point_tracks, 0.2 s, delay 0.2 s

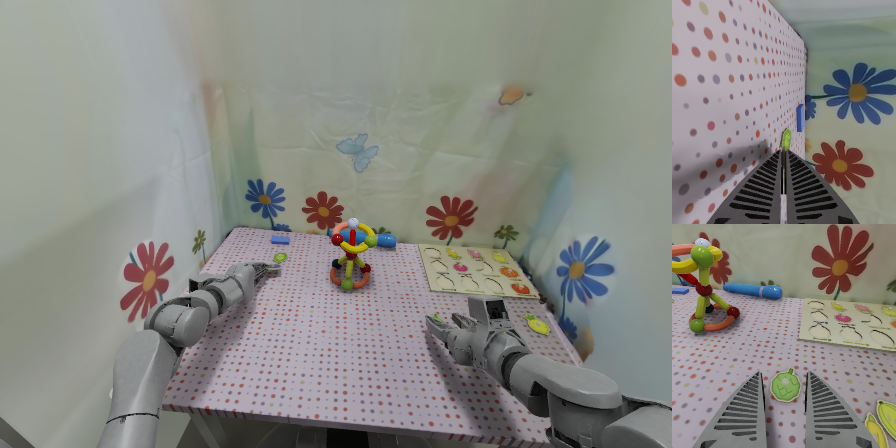R 253 228 645, -8 4 100, 99 -5 9, 57. L -215 131 810, 22 -14 97, 9 -98 -16, 3. Base. Camera 587, 0 -84 -54
0: (471.9, 338.7, 0.525)
1: (426.8, 321.0, 0.642)
2: (458.0, 318.3, 0.648)
10: (241.9, 281.7, 0.694)
11: (264.3, 264.4, 0.808)
12: (263.9, 271.6, 0.811)
base: (0.000, 0.000, 0.000)

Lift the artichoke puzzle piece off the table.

0: (467.2, 339.5, 0.540)
1: (427.5, 321.8, 0.657)
2: (451.0, 319.9, 0.662)
10: (242.6, 284.9, 0.700)
11: (264.6, 267.7, 0.814)
12: (264.3, 274.0, 0.817)
